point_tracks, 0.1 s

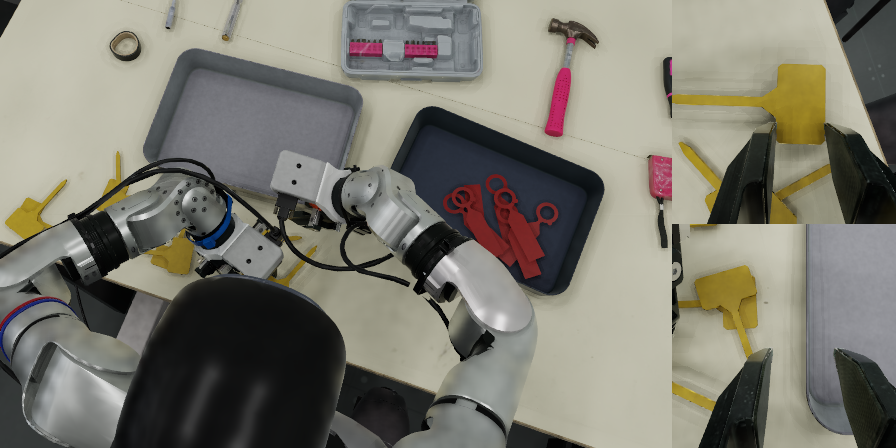R -48 -28 914, -60 1 80, 26 -94 21, 35. L -92 72 909, 44 60 67, -62 74 -26, 28. Camera 925, 0 -31 -95
0: (357.6, 197.4, 0.818)
1: (291.8, 222.1, 0.908)
2: (303.7, 181.0, 0.920)
10: (209.2, 224.1, 0.829)
11: (250.4, 296.1, 0.903)
12: (275.0, 267.0, 0.915)

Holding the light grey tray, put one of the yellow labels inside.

0: (353.1, 196.8, 0.826)
1: (288.5, 220.8, 0.916)
2: (300.8, 179.8, 0.927)
10: (195.6, 216.9, 0.823)
11: (247.2, 281.8, 0.898)
12: (257.7, 269.6, 0.903)
